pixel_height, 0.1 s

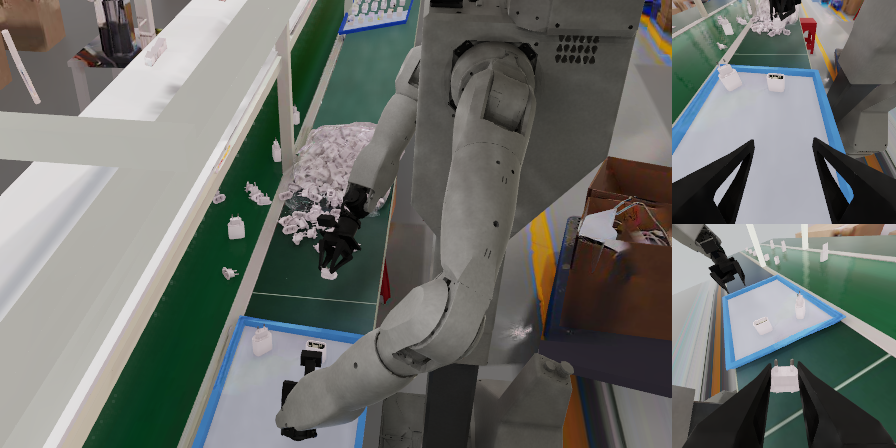R -23 1197 1548, -40 42 -81, -82 23 53, 31. L -50 1215 1135, 9 54 83, 99 2 -12, 69. Base. Head 0 60. Camera 1328, 0 56 83, 100 0 0

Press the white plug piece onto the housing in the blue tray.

R329272130493492512485 L313391113500500500501
